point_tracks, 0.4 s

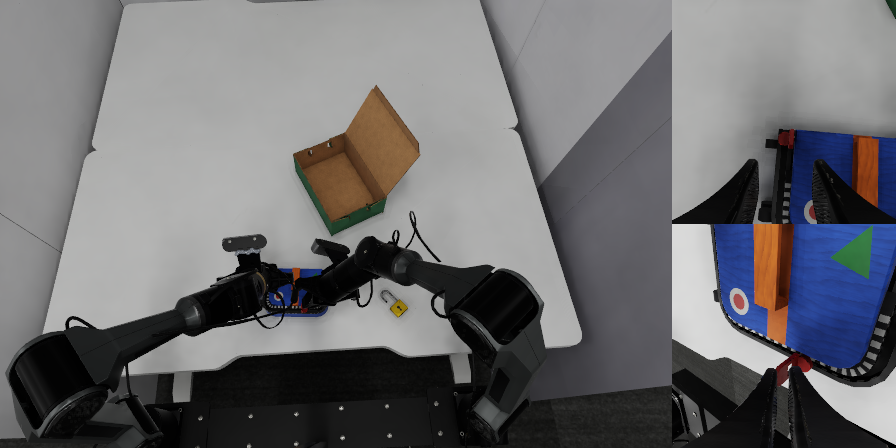R -57 162 878, -59 48 65, 80 24 56, 5. L -154 104 875, -1 -4 100, 100 -6 1, 30. Camera 939, -1 -44 -90
0: (343.5, 278.7, 0.800)
1: (303.7, 300.8, 0.871)
2: (313.6, 302.4, 0.885)
10: (250.8, 284.3, 0.755)
11: (274.0, 273.1, 0.875)
12: (249.8, 274.6, 0.875)

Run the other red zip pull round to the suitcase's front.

0: (351.0, 268.9, 0.829)
1: (307.1, 281.7, 0.900)
2: (315.3, 284.0, 0.915)
10: (251.5, 285.9, 0.761)
11: (274.5, 275.2, 0.881)
12: (250.4, 276.0, 0.881)
